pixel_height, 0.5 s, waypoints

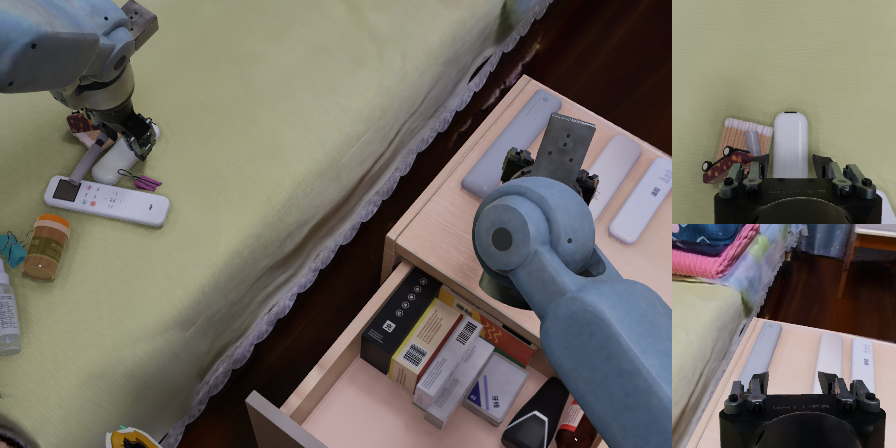R 248 803 542, 29 67 68, 92 0 -39, 54. L -284 952 672, -7 98 20, 82 17 -55, 49. Camera 958, 0 87 50, 100 0 0

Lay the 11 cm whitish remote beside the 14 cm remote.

R553166154500500500511 L130149004499500500451
